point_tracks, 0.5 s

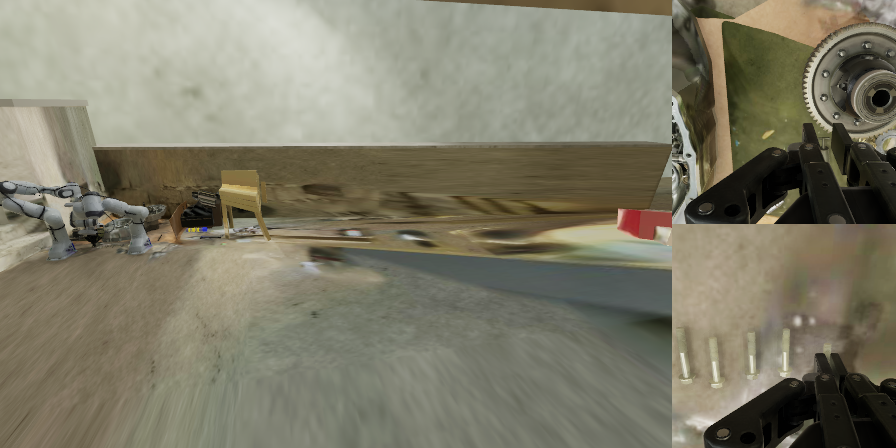R -2194 192 2820, -15 92 35, -97 -7 -23, 5. L -2390 -53 2935, 0 93 36, -98 7 -18, 17. Camera 1229, 0 -93 -36
0: (92.5, 233.0, 2.778)
1: (95.7, 245.2, 2.823)
2: (92.6, 245.0, 2.817)
10: (79.0, 206.3, 2.891)
11: (80.6, 218.5, 2.931)
12: (85.0, 218.2, 2.938)

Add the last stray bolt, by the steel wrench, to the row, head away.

0: (92.5, 233.1, 2.776)
1: (95.3, 245.4, 2.818)
2: (92.7, 245.2, 2.814)
10: (79.0, 206.3, 2.892)
11: (80.6, 218.5, 2.932)
12: (85.1, 218.2, 2.938)
